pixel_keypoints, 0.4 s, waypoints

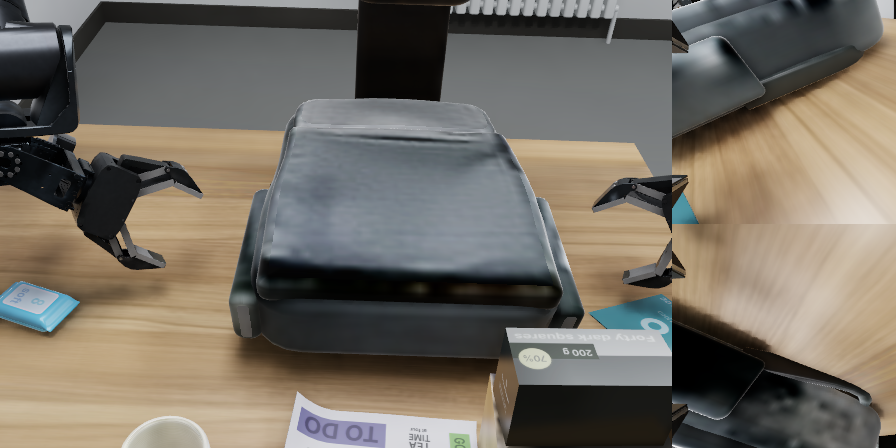R -180 5 874, 77 37 52, 49 -86 -12, 87. L 319 22 870, -80 31 52, 42 90 12, 86. Camera 609, 2 -80 -60

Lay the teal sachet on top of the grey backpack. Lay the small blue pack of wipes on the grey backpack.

R208436453256588453317472501 L870478463820621464763501511
